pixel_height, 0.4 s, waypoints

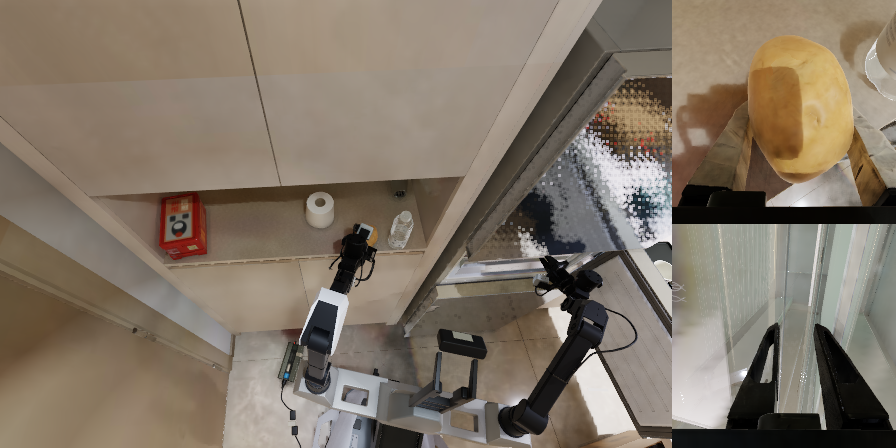R 813 1181 553, -27 21 94, -6 -98 20, 24. L 111 1021 540, 39 50 77, 89 0 -45, 60. Camera 1311, 0 86 51, 100 0 0

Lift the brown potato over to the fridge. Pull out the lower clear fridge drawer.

R546263130500501500476 L367236337501500499459
